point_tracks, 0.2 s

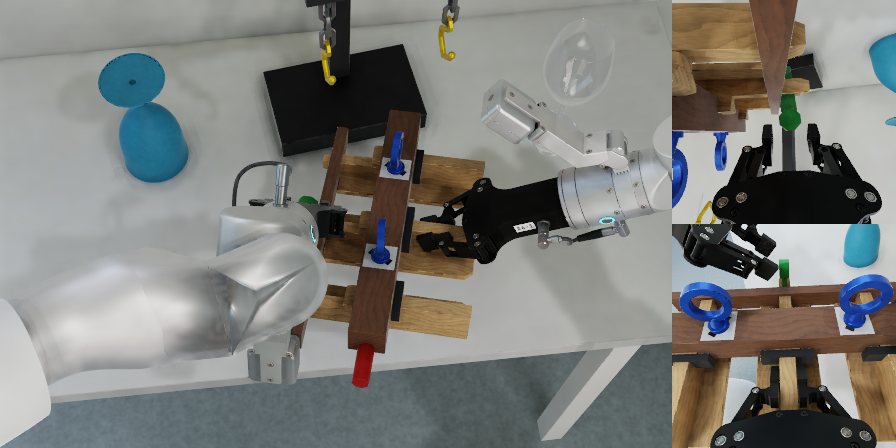R 97 8 935, -86 21 47, 16 -75 64, 14. L -31 -13 907, 9 -16 98, -99 -10 7, 30. Camera 1040, 0 -45 -89
0: (550.3, 205.3, 0.878)
1: (432.3, 245.4, 0.924)
2: (435.7, 219.4, 0.946)
10: (286.8, 230.6, 0.788)
11: (278.5, 207.5, 0.908)
12: (330.0, 212.7, 0.905)

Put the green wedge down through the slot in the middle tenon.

0: (550.5, 206.0, 0.877)
1: (432.9, 239.8, 0.927)
2: (435.0, 224.6, 0.940)
10: (278.8, 228.6, 0.764)
11: (271.6, 204.3, 0.883)
12: (326.6, 208.9, 0.879)
